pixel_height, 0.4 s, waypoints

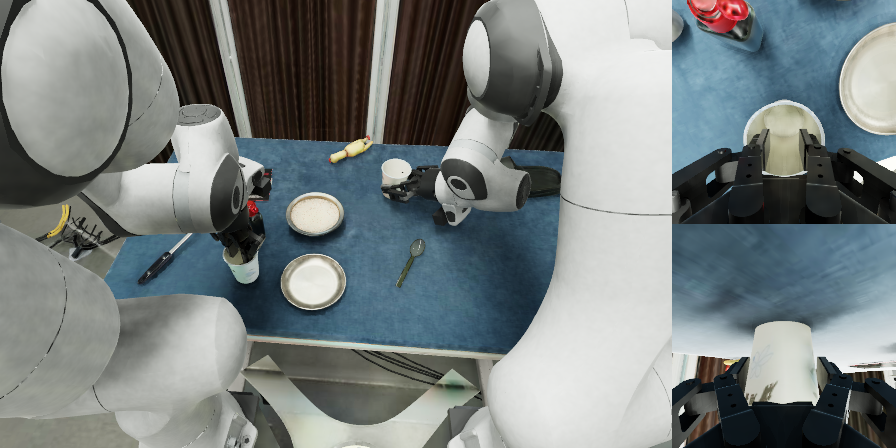R 148 707 724, -63 50 60, -69 -1 -72, 59. L -191 653 470, 0 100 2, 89 1 -45, 27. Camera 746, 0 77 64, 100 0 0

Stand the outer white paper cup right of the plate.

R395182039500500500499 L242252081498503500501
